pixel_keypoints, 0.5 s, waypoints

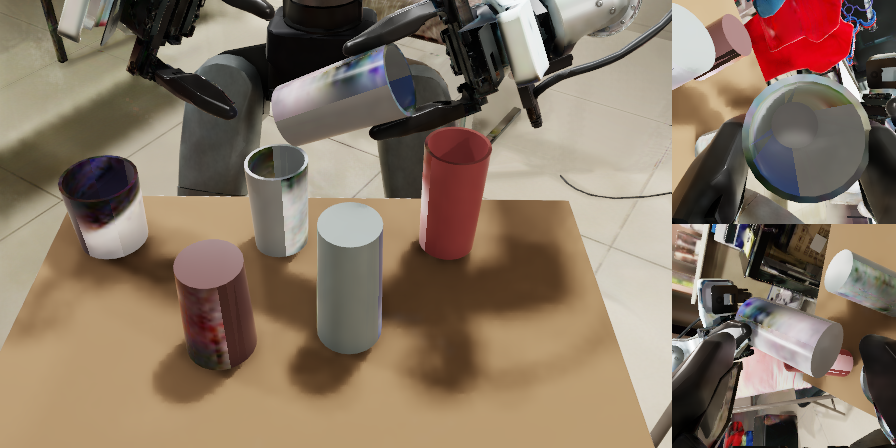R -70 -122 540, 79 57 -24, -43 78 46, 69. L 31 -101 527, -93 38 -1, -36 -89 -29, 55. Camera 374, -1 -76 -66

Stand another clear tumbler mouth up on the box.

R282125474429181509359330485 L688170460531270532553330489
